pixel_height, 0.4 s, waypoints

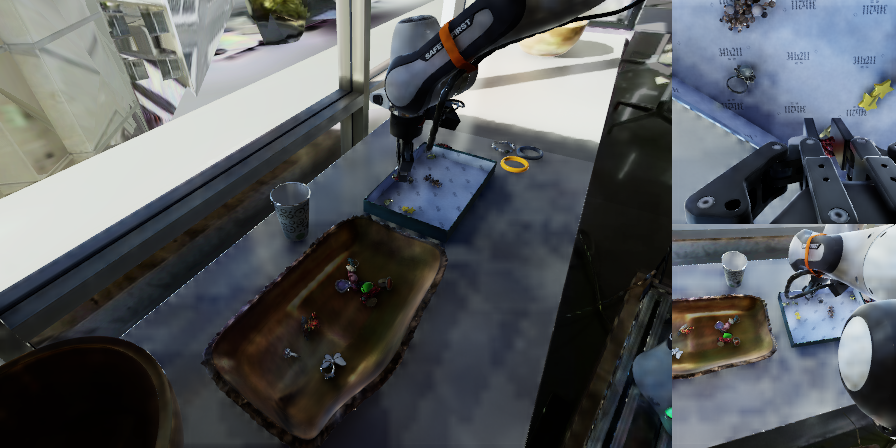R 144 502 755, 1 100 0, -3 0 -100, 16. Camera 574, -3 66 75, 100 4 0

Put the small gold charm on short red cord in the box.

R401175068500500501484
